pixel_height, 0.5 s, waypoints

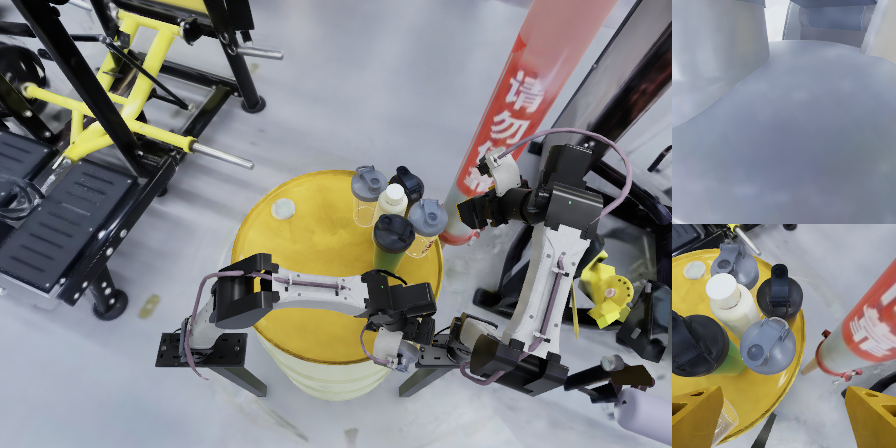R 287 661 431, -36 72 59, 86 1 50, 73. L 158 925 231, 36 93 -7, -88 36 31, 93. Camera 986, 0 87 49, 100 0 0

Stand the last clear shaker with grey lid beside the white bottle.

R478199324500500501501 L404331061500499500478
